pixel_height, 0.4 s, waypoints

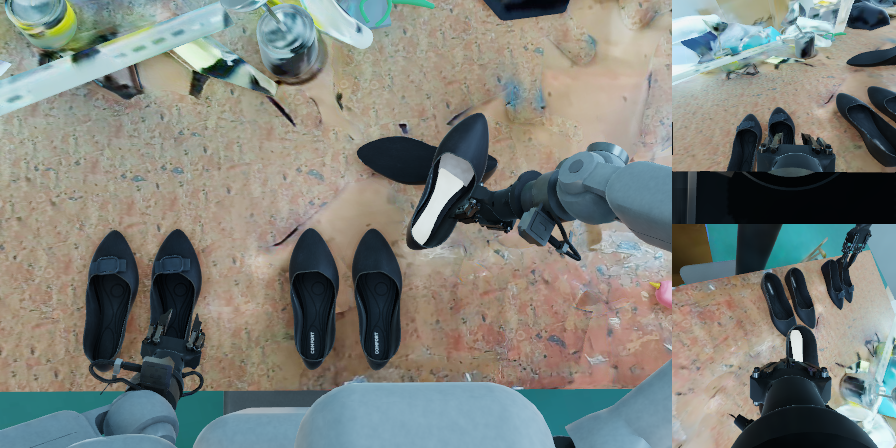R 197 1245 272, -48 87 5, -76 -45 47, 4. L -257 1278 109, 1 78 62, 98 13 -17, 44. Camera 1388, 0 98 20, 100 0 0

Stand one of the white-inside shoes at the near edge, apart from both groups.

R505284080486462490496 L183316111500500500501
